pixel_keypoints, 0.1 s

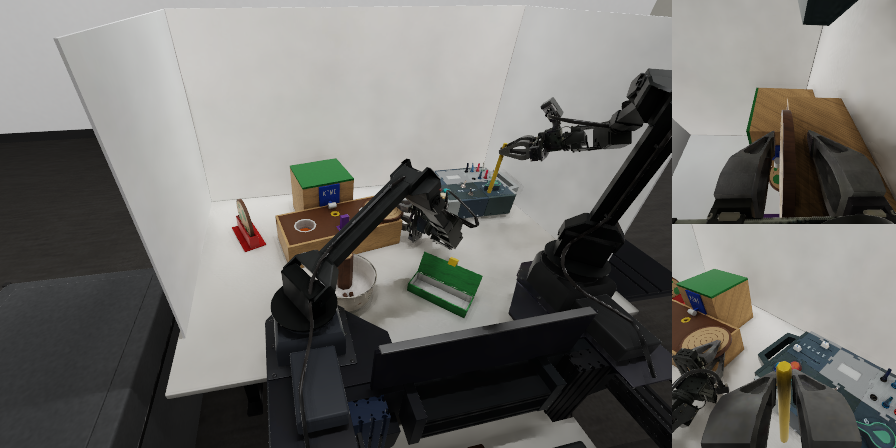R 476 -208 922, -73 -1 69, 61 -47 64, 11. L 190 -48 1040, -64 -44 63, 3 80 59, 34. Camera 664, 0 -81 -59

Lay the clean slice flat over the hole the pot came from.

R717380500666392504667389496 L595499500563487502565462497
